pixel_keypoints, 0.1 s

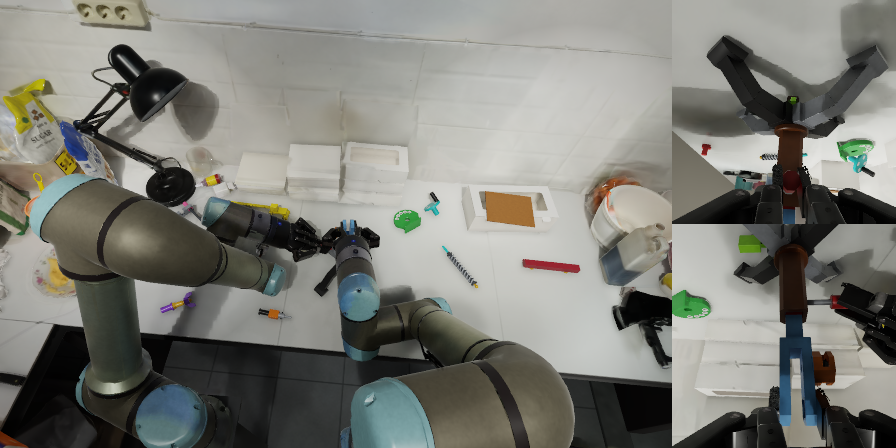R 31 7 990, -4 -43 90, -100 2 -4, 29. L -33 62 1076, 86 29 42, -4 -79 62, 14. Camera 1053, 2 -56 -83

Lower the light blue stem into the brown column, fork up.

R516539500516504499509504500 L449516501489529497489538505
